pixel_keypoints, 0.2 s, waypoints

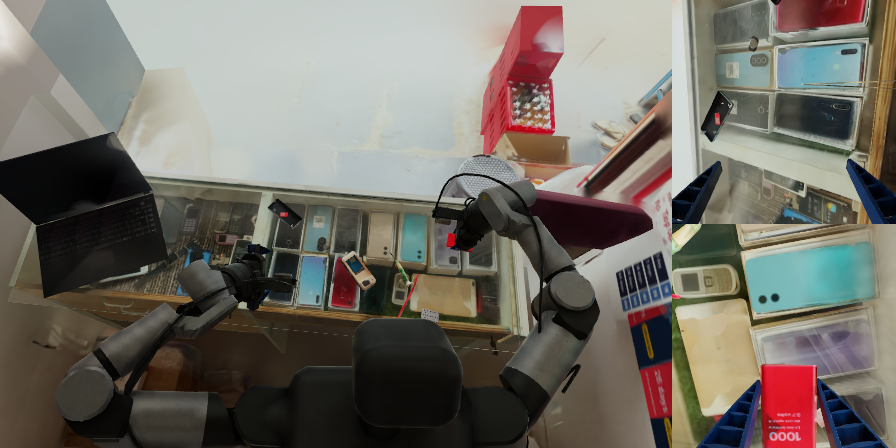R 352 48 1208, -18 39 90, 24 -87 43, 45. L -184 127 1091, 29 -5 96, -3 100 6, 101. Camera 1172, -2 -43 -90

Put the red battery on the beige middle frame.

R620504479599538485605515480 L409583500431607501432536500
